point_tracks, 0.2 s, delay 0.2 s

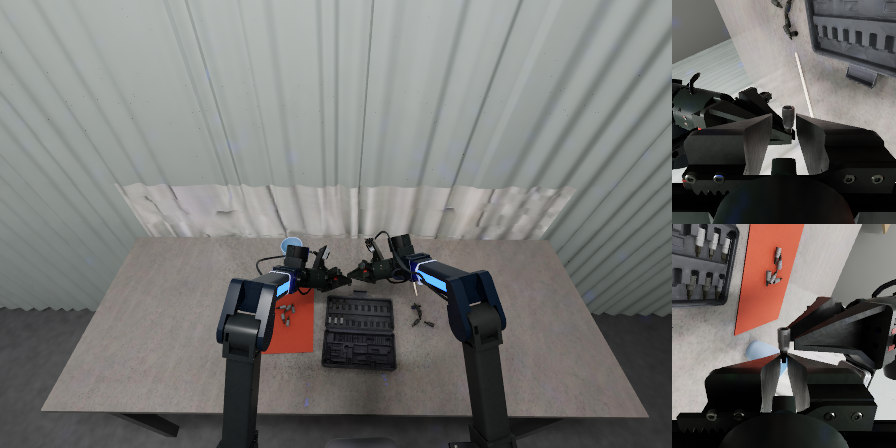R 47 161 977, -86 23 45, -50 -33 -80, 6. L 32 178 962, 86 16 48, -51 34 79, 22. Camera 1016, 0 -67 -74
0: (387.2, 269.3, 0.923)
1: (353.0, 276.5, 0.987)
2: (349.1, 274.8, 0.966)
10: (311.4, 278.9, 0.904)
11: (343.0, 283.4, 0.978)
12: (350.2, 280.7, 0.945)

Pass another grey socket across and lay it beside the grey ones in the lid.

0: (381.0, 275.7, 0.917)
1: (355.0, 287.2, 1.000)
2: (350.4, 286.1, 0.988)
10: (290.7, 276.7, 0.888)
11: (324.3, 281.5, 0.963)
12: (331.1, 278.7, 0.930)
